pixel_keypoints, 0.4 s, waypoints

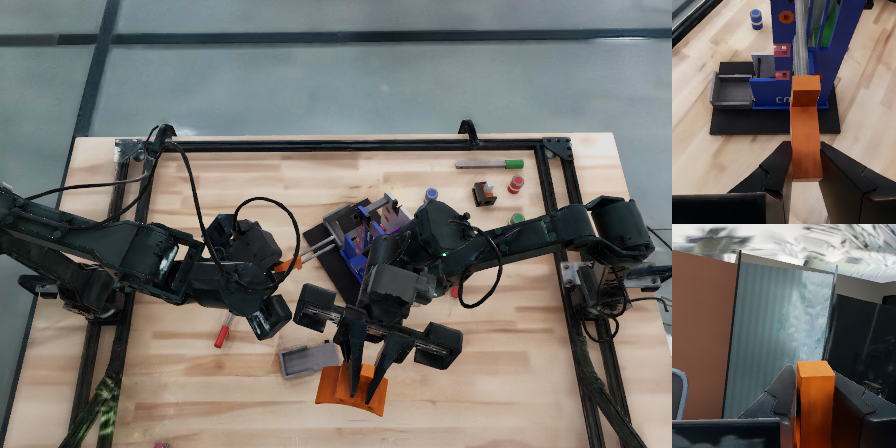R 28 172 577, -24 74 -63, -95 -30 1, 12. L -85 72 834, 60 -2 80, 52 77 -37, 13. Camera 1041, -1 -43 -90

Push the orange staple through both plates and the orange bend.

R504720622478855647464847651 L384582500448578503441562497
